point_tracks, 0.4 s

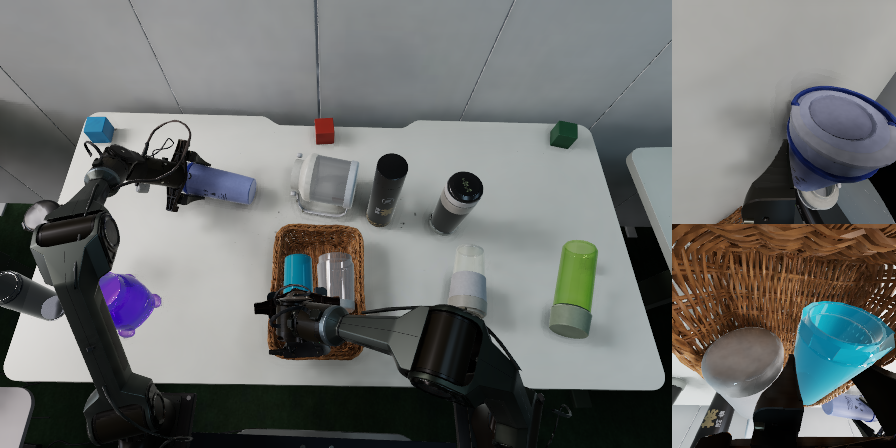R -80 163 874, -6 6 100, -100 4 -6, 63. L -329 -106 1008, 46 4 89, 21 -98 -7, 75. Camera 923, 2 -42 -91
0: (296.1, 309.4, 0.755)
1: (317.8, 299.9, 0.877)
2: (278.3, 302.1, 0.872)
10: (159.8, 173.3, 0.902)
11: (204.6, 161.4, 1.005)
12: (197.4, 199.5, 1.011)

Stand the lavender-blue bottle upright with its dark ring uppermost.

0: (296.1, 305.7, 0.730)
1: (308.3, 297.0, 0.851)
2: (287.6, 298.1, 0.848)
10: (157.3, 169.7, 0.887)
11: (201.4, 166.3, 0.991)
12: (197.3, 188.2, 0.995)
